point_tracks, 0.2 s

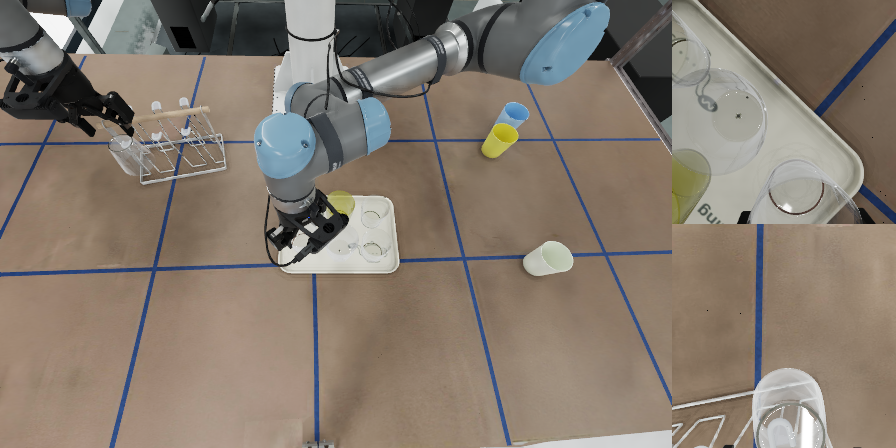R -502 -203 630, -4 41 91, -100 1 -5, 81. L -79 22 632, -5 41 91, -70 64 -32, 72. Camera 704, 5 -41 -91
0: (68.4, 88.0, 0.520)
1: (135.9, 133.6, 0.632)
2: (88.9, 133.4, 0.627)
10: (296.7, 209.5, 0.523)
11: (285.5, 247.2, 0.617)
12: (315.7, 220.7, 0.647)

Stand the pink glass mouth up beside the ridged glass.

0: (70.1, 89.6, 0.524)
1: (136.8, 134.7, 0.636)
2: (90.2, 134.6, 0.630)
10: (297.0, 210.3, 0.526)
11: (292.7, 241.7, 0.627)
12: (309.5, 227.0, 0.644)
